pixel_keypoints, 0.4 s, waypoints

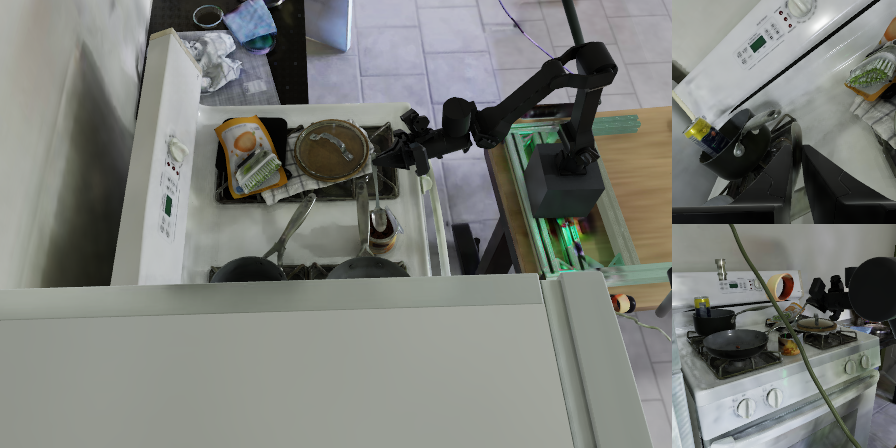R 88 -134 1373, -96 29 -3, -13 -33 93, 4. Camera 1301, 0 -50 -87

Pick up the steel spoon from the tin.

R592394516541419518540416513
